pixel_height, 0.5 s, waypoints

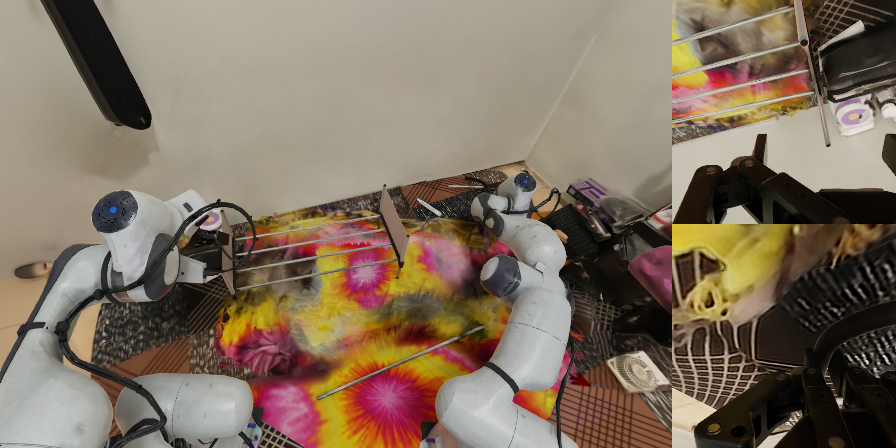R 655 1028 941, 15 86 49, -96 2 26, 14. L -322 674 494, 3 88 48, -100 -1 7, 88. Camera 1064, 0 77 63, 100 0 0

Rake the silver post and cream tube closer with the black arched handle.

R487209037499501498486
